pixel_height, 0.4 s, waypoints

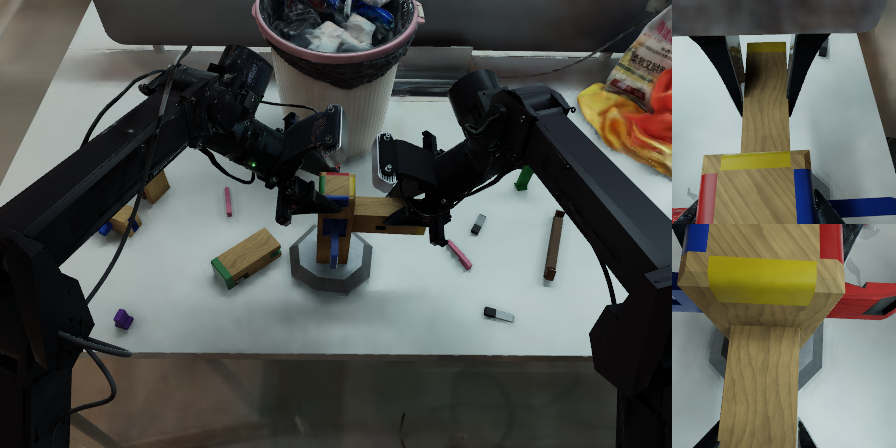R 89 569 433, -62 78 6, 4 -4 100, 32. L 6 530 435, 76 65 1, -2 3 -100, 48. Camera 716, 2 81 58, 100 -2 0

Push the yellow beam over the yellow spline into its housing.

R404220146497497499486 L346200186496499498486
